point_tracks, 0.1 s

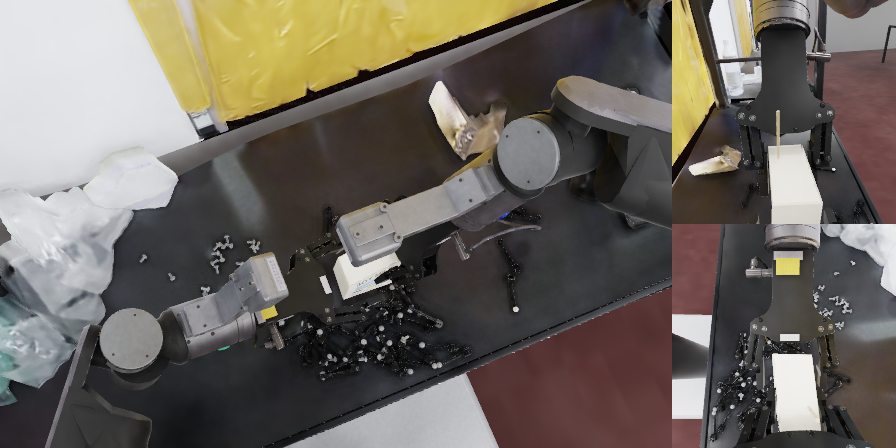R 47 36 808, -50 39 77, -37 -90 21, 36. L 24 56 843, 87 -26 43, 37 90 -21, 64. Camera 965, 0 -26 -97
0: (446.6, 213.3, 0.715)
1: (388.9, 280.7, 0.802)
2: (369.0, 233.6, 0.814)
10: (261.3, 305.6, 0.792)
11: (370.9, 307.2, 0.834)
12: (343.0, 239.9, 0.852)

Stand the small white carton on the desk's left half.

0: (446.5, 213.4, 0.715)
1: (388.0, 278.6, 0.803)
2: (369.9, 235.7, 0.814)
10: (262.8, 304.8, 0.793)
11: (371.1, 303.9, 0.836)
12: (345.0, 241.4, 0.853)
